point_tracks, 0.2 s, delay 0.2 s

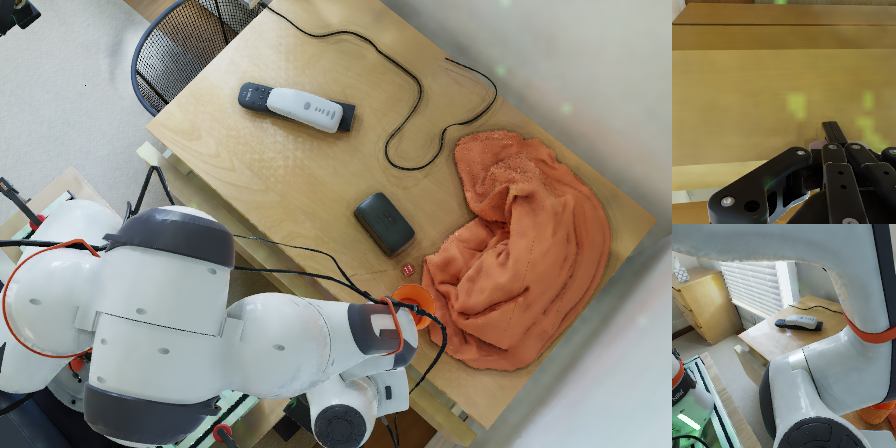R 42 242 1310, 11 -7 99, -76 -65 4, 0. Camera 1281, 0 -24 -97
0: (353.9, 380.3, 1.191)
1: (364.0, 365.0, 1.309)
2: (355.2, 357.4, 1.310)

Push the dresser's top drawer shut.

0: (367.1, 371.7, 1.203)
1: (377.3, 355.3, 1.321)
2: (368.7, 348.0, 1.322)
